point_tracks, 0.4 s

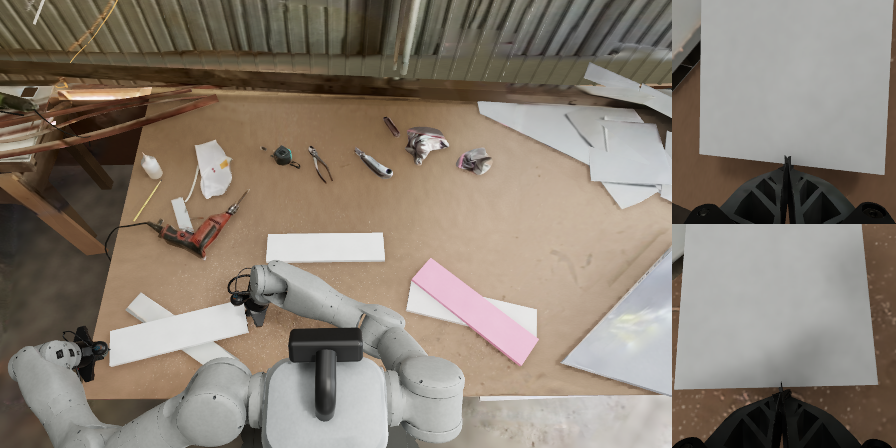R -277 281 1277, -40 53 75, -22 -85 48, 0. L -679 372 1215, 8 19 98, 28 94 -20, 0. Camera 1292, 1 -49 -87
0: (257.4, 298.8, 1.187)
1: (247.9, 316.8, 1.272)
2: (247.2, 310.7, 1.282)
10: (80.0, 354.3, 1.097)
11: (108.5, 352.5, 1.213)
12: (107.4, 345.8, 1.217)

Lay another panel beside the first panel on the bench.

0: (283.9, 291.4, 1.186)
1: (271.6, 309.6, 1.270)
2: (270.8, 303.5, 1.280)
10: (110.1, 337.4, 1.115)
11: (138.1, 336.8, 1.229)
12: (137.1, 330.2, 1.233)
